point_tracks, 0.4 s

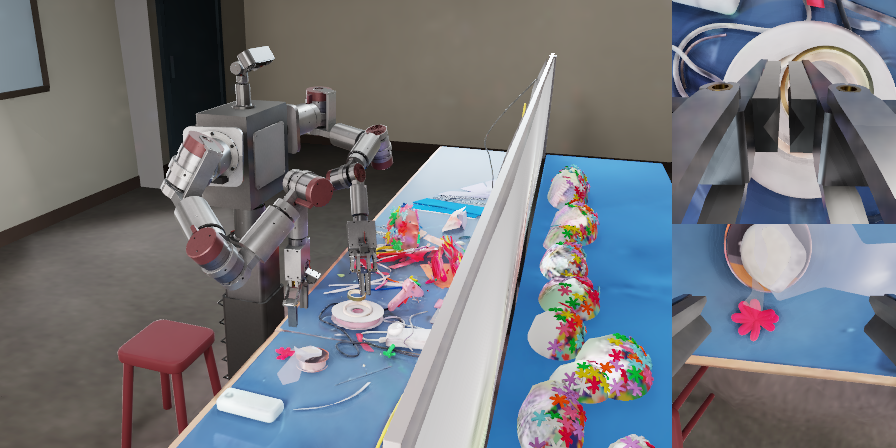R -92 233 1552, 0 94 35, -23 34 -91, 81. L 83 190 1795, 6 98 -21, -100 4 -9, 4. Camera 888, 0 -94 -34
0: (297.9, 273.7, 1.511)
1: (304.4, 308.3, 1.599)
2: (292.9, 327.8, 1.506)
10: (362.3, 248.9, 1.820)
11: (360.9, 290.3, 1.794)
12: (369.2, 289.9, 1.796)

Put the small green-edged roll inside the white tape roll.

0: (297.9, 273.8, 1.511)
1: (304.4, 308.3, 1.599)
2: (292.8, 327.9, 1.505)
10: (362.5, 252.3, 1.823)
11: (361.7, 293.6, 1.797)
12: (368.6, 293.3, 1.799)
